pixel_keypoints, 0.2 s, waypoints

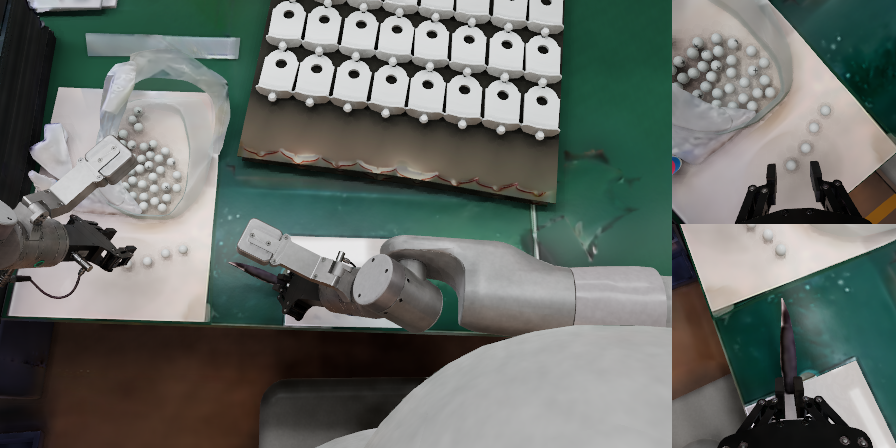R -73 85 871, -56 3 83, 37 -89 28, 9. L -303 26 849, 22 4 97, 77 60 -20, 32. Camera 905, 0 -31 -95

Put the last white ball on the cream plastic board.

R470600500421603499426584496 L190525480268544482238507483
